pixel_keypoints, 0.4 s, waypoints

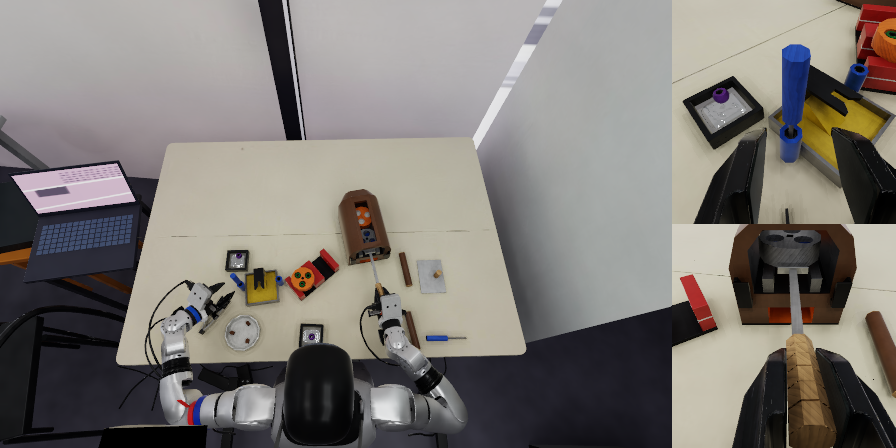R 126 191 985, -17 -69 70, 98 -16 8, 17. L -312 186 985, 56 -46 69, 79 54 -28, 37. Camera 1069, 0 -43 -90

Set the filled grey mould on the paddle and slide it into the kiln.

R555654509540599508546596506 L356638500397606501385590499
